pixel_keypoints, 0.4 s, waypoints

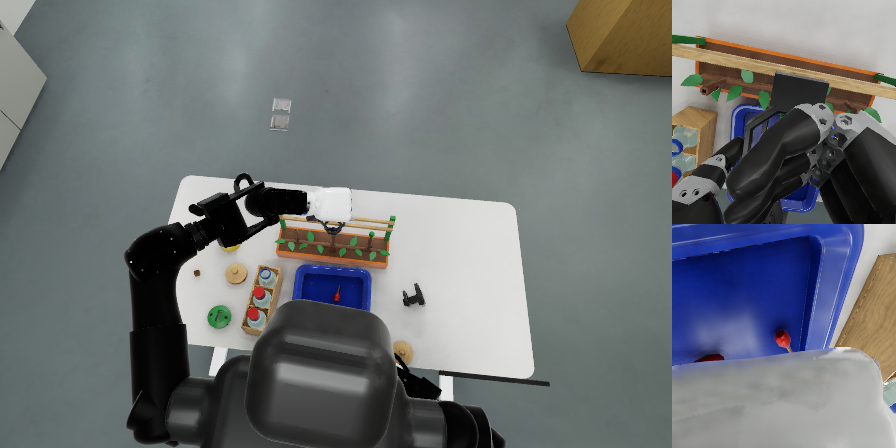R -61 271 1121, -32 -17 93, -90 -25 -35, 34, tips -37 130 190, -36 185 197, -41 131 146, -61 134 136, -82 139 129. L -9 -13 1047, -2 46 89, 100 -5 6, 64, tips 51 98 185, 53 194 195, 56 125 144, 76 130 135, 97 134 126. Camera 1180, 2 -44 -90

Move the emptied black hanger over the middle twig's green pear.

R491676500488650501468645499t500501500i500500500 L497465530504500526489502528
